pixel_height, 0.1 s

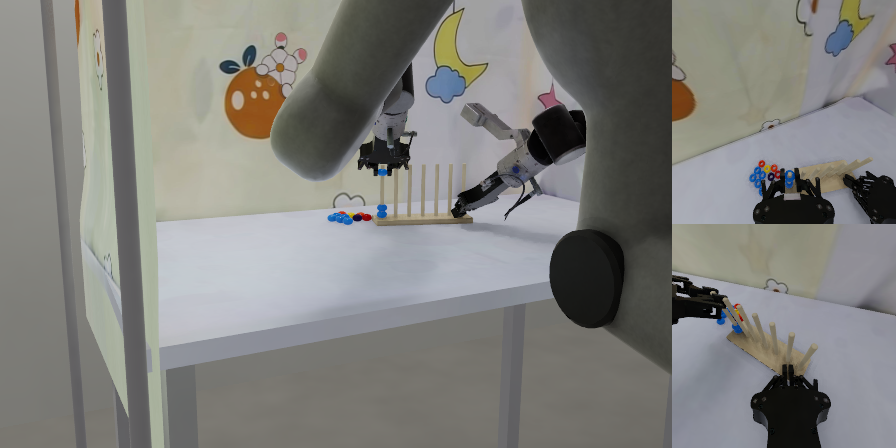R 227 249 1324, -51 60 62, 77 0 64, 3. L 85 168 1321, -1 61 79, 100 0 1, 17. Camera 271, 0 20 98, 100 0 0

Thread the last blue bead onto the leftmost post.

R460215016498500499501 L383179084500500500486
